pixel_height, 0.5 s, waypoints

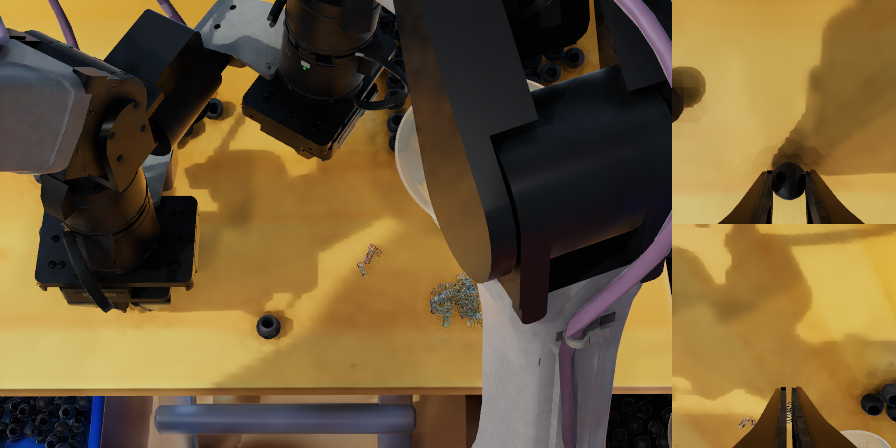R -21 687 468, -12 99 4, 49 2 87, 2. L -144 736 366, 0 100 2, 100 0 0, 17. Camera 755, 0 87 50, 100 0 0

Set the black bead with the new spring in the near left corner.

R309141068500500500498 L140288018504498501513
